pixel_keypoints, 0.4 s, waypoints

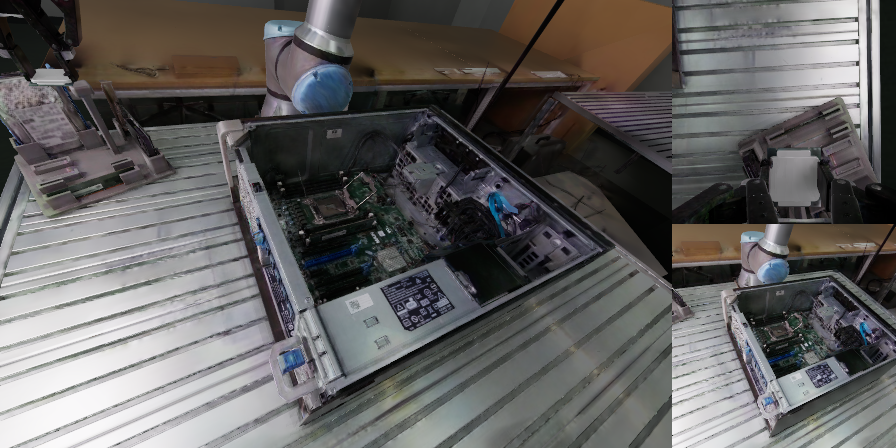R -394 -211 362, -15 65 75, -91 20 -36, 40. Camera 409, 15 -65 -74

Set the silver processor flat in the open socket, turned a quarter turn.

R314143559352308514338302576
